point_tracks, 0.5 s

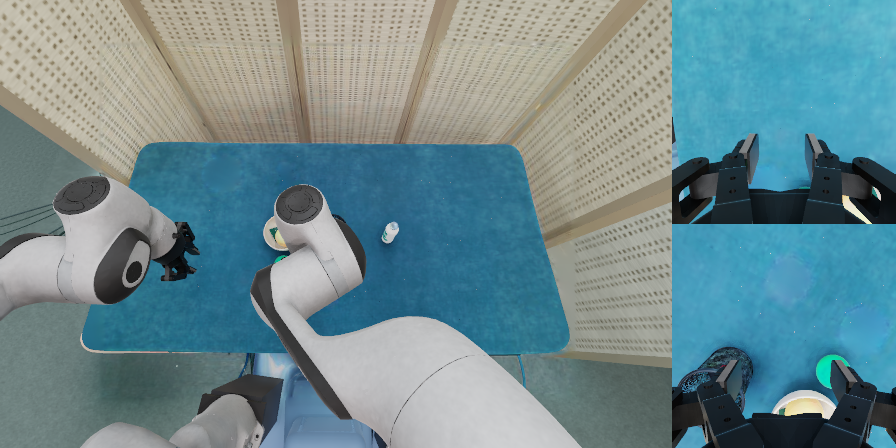R -56 87 720, -1 36 93, -87 46 -18, 68. L -348 87 694, -1 39 92, 1 -92 39, 36. Camera 894, 1 -36 -93
0: (310.0, 245.2, 0.608)
1: (328.9, 250.7, 0.728)
2: (297.9, 267.6, 0.712)
10: (164.2, 244.0, 0.584)
11: (193.5, 249.2, 0.705)
12: (188.6, 271.9, 0.683)

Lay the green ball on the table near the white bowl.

0: (311.5, 245.8, 0.605)
1: (330.6, 251.5, 0.724)
2: (299.5, 268.6, 0.709)
10: (164.3, 244.0, 0.584)
11: (193.5, 249.3, 0.705)
12: (188.7, 271.8, 0.683)
